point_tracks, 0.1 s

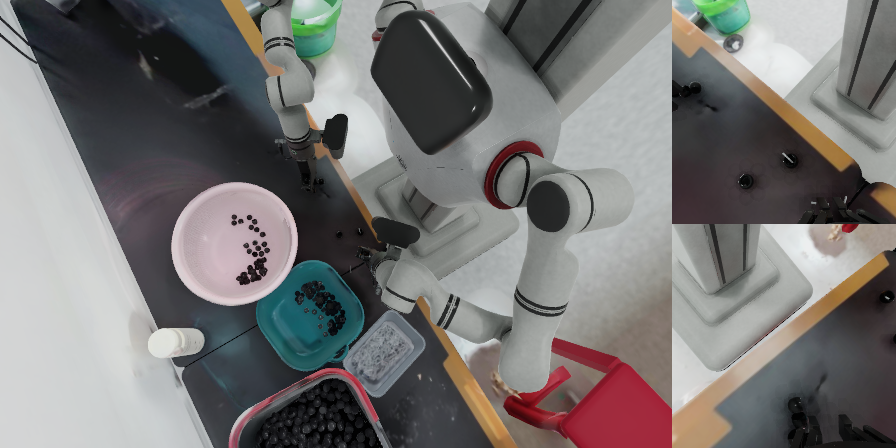R -60 -101 1068, 11 45 88, -13 89 -44, 22. L 86 70 1031, -9 -13 99, 94 31 13, 8. Camera 1046, 0 -25 -97
0: (304.2, 156.8, 0.962)
1: (313.8, 177.8, 1.077)
2: (311.2, 191.7, 1.059)
10: (380.1, 262.9, 0.913)
11: (375.8, 253.8, 1.033)
12: (365.5, 250.5, 1.030)

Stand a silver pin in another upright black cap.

0: (306.3, 157.8, 0.959)
1: (312.5, 176.8, 1.077)
2: (311.4, 190.8, 1.060)
10: (378.6, 259.8, 0.912)
11: (375.4, 255.8, 1.032)
12: (365.9, 251.7, 1.030)
